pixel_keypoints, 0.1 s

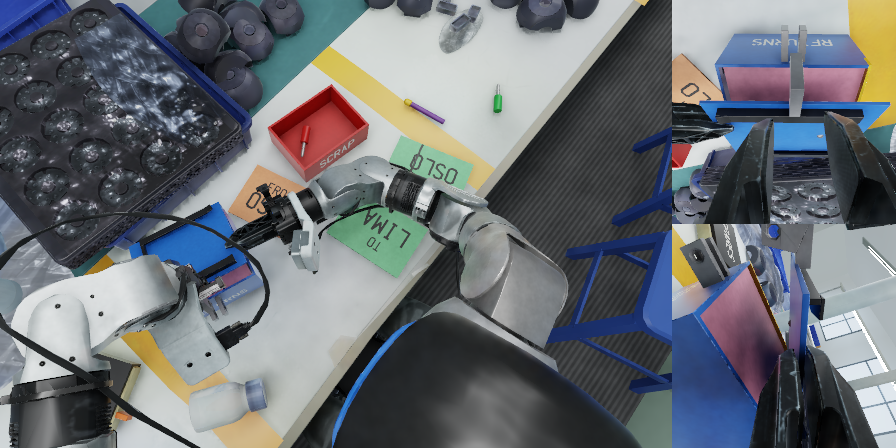R -143 29 592, -88 46 -14, -17 -57 -80, 3. L -174 84 512, -8 16 98, -87 48 -15, 25. Camera 690, 0 -31 -95

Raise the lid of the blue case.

R473470493399535489394523496 L323604500341617501371591499
